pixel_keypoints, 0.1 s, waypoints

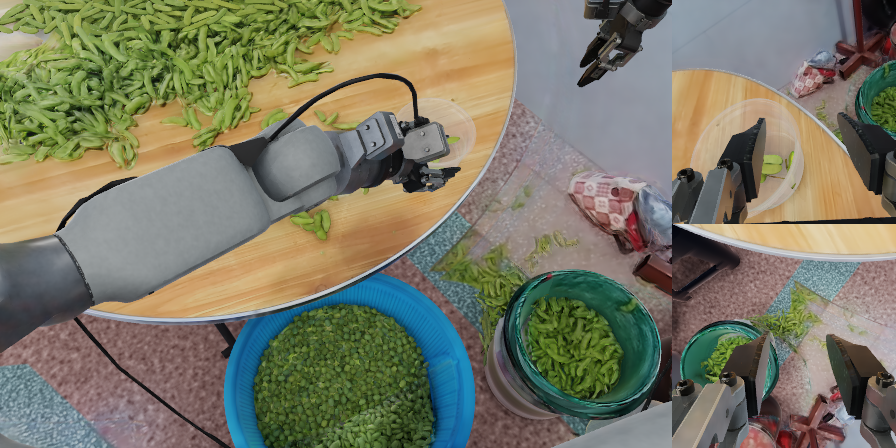R 388 -237 900, -21 41 89, 23 -86 45, 39. L 163 -101 833, 69 -12 72, 31 94 -14, 46. Camera 830, 0 -46 -89

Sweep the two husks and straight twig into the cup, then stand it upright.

R798190500746296499747251501 L553397455617432457597353459
